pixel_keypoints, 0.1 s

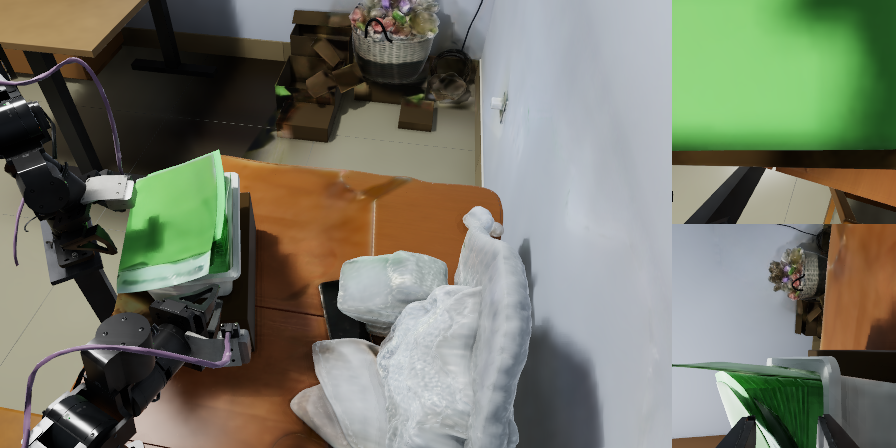R -179 109 759, 39 -52 76, 3 83 55, 23. L -386 6 901, 41 54 74, 10 77 -63, 89. Camera 877, 0 -68 -74

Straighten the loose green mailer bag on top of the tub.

R325698500376592498381629501 L213441496263542495275465498
